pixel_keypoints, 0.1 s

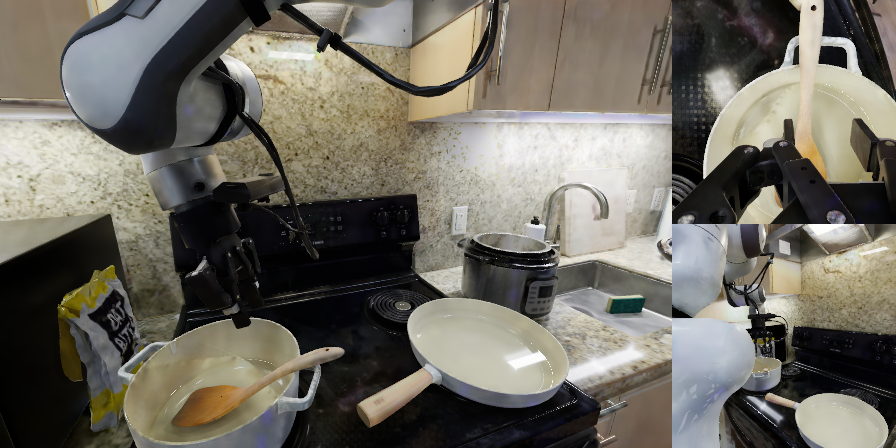R -127 126 413, 34 92 19, -13 25 -96, 46. Camera 424, -2 -97 -25

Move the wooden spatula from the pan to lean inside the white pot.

R379516499424610504403650493
